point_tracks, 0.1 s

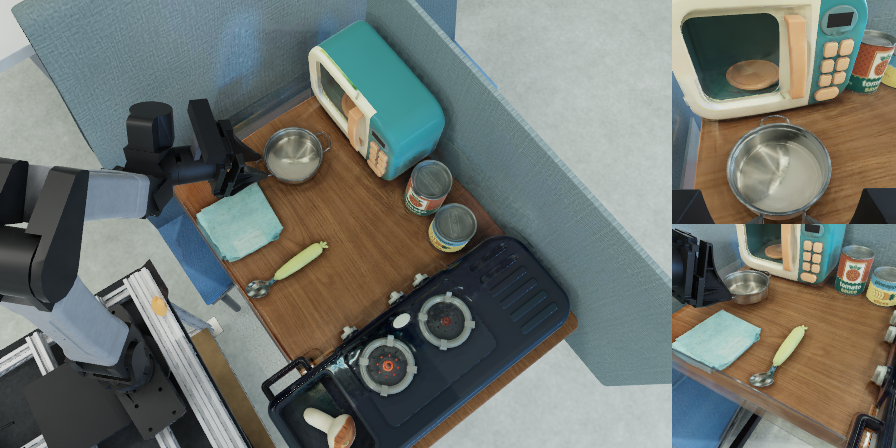R -130 -95 926, 87 -19 46, 36 89 -30, 31. Camera 889, 0 -30 -95
0: (186.3, 178.2, 0.871)
1: (253.0, 154.0, 0.933)
2: (262.5, 180.2, 0.918)

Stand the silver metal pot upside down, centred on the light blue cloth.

0: (185.7, 177.8, 0.866)
1: (253.2, 155.3, 0.929)
2: (261.5, 177.9, 0.916)
